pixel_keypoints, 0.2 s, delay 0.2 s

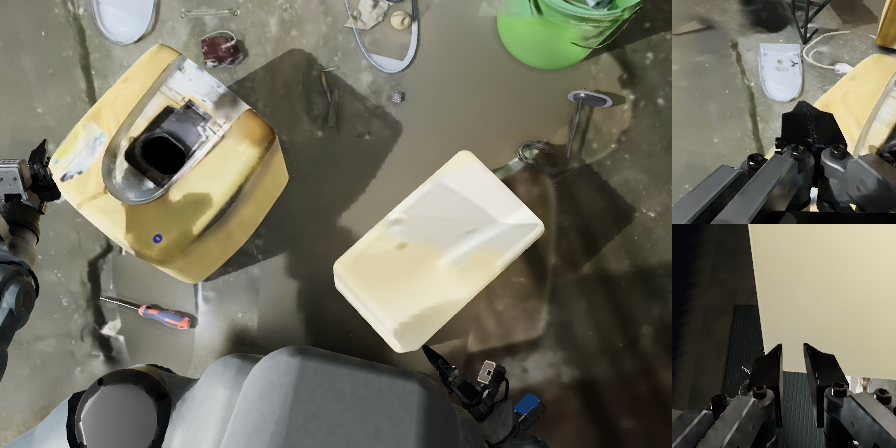R 166 229 1161, -67 -73 -11, -18 2 98, 15. L -483 -133 1061, -3 -80 60, 100 -3 0, 0. Camera 1443, 0 -21 -98

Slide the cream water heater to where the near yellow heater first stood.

R630750497592684492585678497 L193464500217380500205381500
